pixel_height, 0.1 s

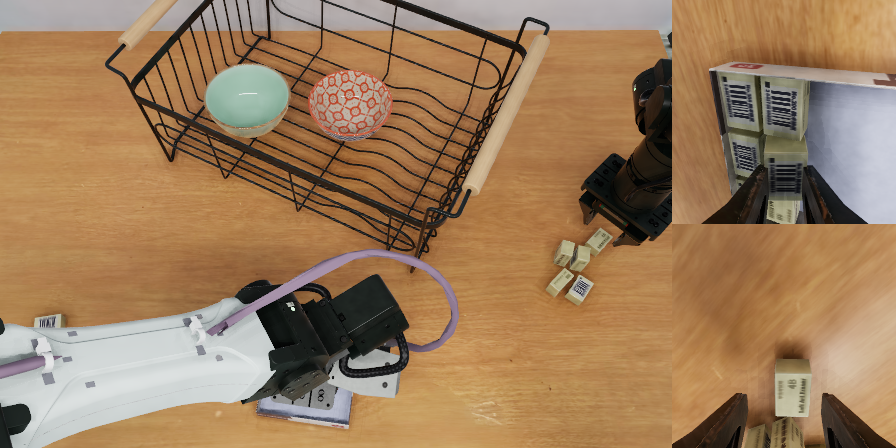R 351 685 380, 0 100 2, 69 2 -72, 41. L -25 686 214, 4 94 33, -14 33 -93, 19. Camera 721, 0 87 49, 100 0 0

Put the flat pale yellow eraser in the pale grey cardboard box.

R602237024496499500499 L313353029499499502493
